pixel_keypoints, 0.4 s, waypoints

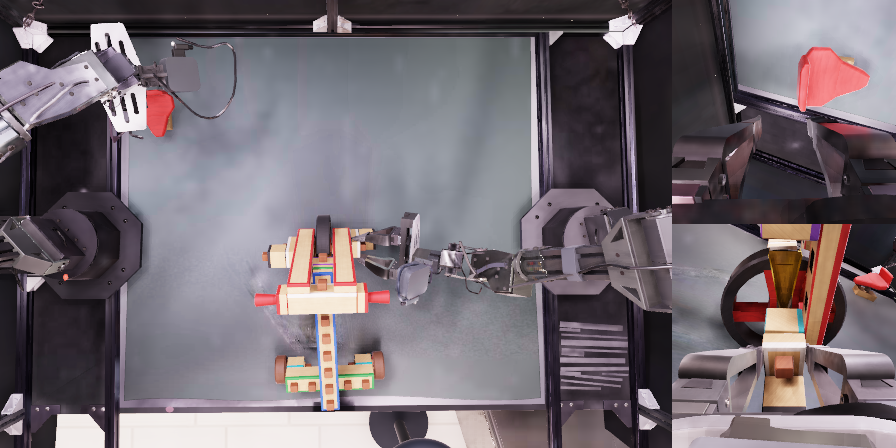R 41 43 781, -94 -11 32, -1 -93 -37, 30. L -347 -239 709, -28 -28 92, 8 95 31, 37. Camera 846, 1 -4 -100

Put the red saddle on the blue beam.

R587548503522542499522527513 L300307551313329541308283545
